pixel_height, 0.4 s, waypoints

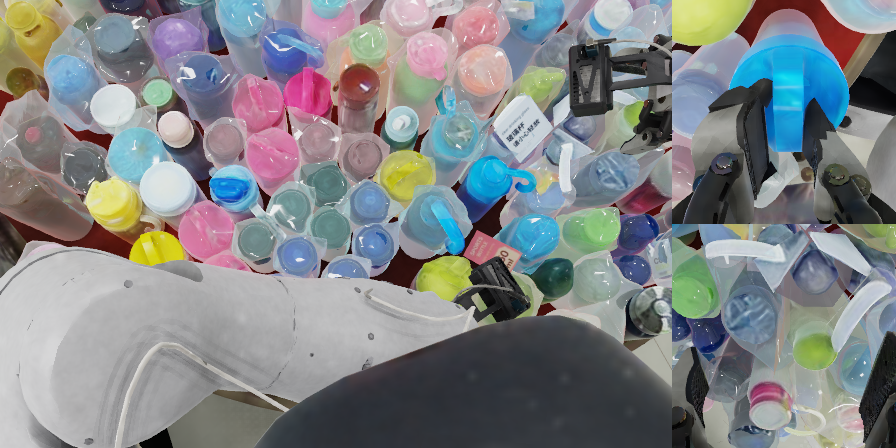R 329 745 291, -20 98 1, 5 0 100, 90. L 119 875 36, 15 98 9, 52 0 -85, 14. Camera 1049, 0 98 21, 100 0 0

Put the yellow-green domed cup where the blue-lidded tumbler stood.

R628108305500501501500 L431345158500500500486
